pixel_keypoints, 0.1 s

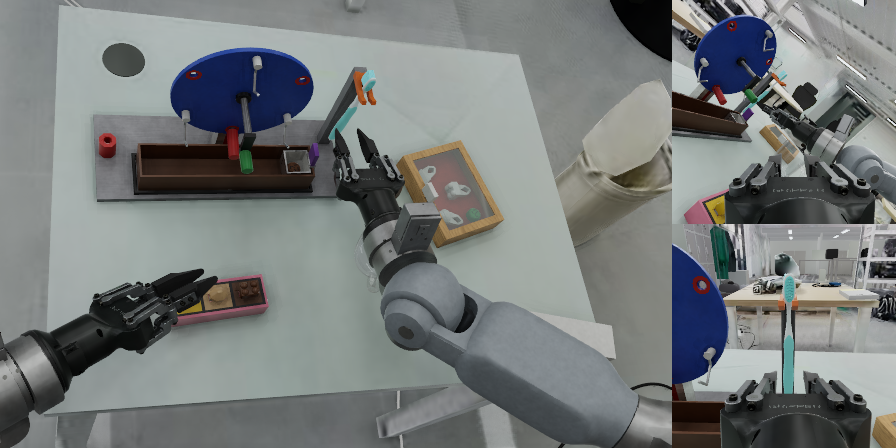R 18 -127 977, -27 -76 59, 93 -5 36, 31. L -150 60 770, 72 -41 56, 68 24 -70, 27. Camera 880, 31 -42 -86

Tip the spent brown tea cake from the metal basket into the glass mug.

R531487474491393481520393478 L270659500379590498354570502
